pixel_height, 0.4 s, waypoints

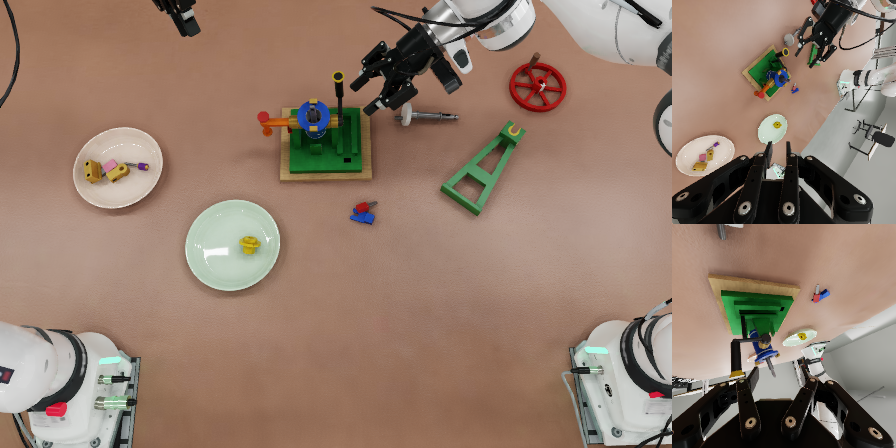R 33 852 553, -76 50 -42, 34 -24 -91, 70. L -250 659 565, 31 80 -51, 65 -57 -50, 25. Camera 1039, -2 94 33, 100 2 0

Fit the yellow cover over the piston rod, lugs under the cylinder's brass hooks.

R332151171556451484499 L188028379500500500501
